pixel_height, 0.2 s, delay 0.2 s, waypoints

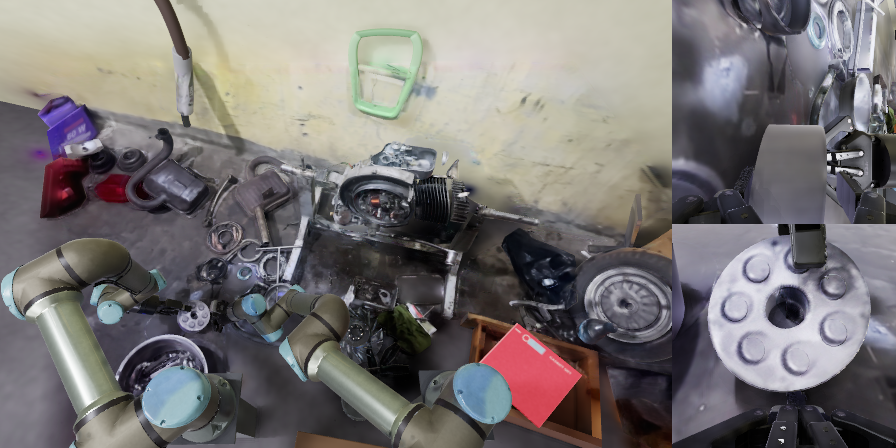R -491 1532 482, -71 71 6, 8 0 100, 0. L -574 1469 494, 80 60 2, 60 -80 -4, 68. Camera 1547, 0 85 52, 100 0 0

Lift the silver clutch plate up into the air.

R212319014500500500499 L188312075498503500499
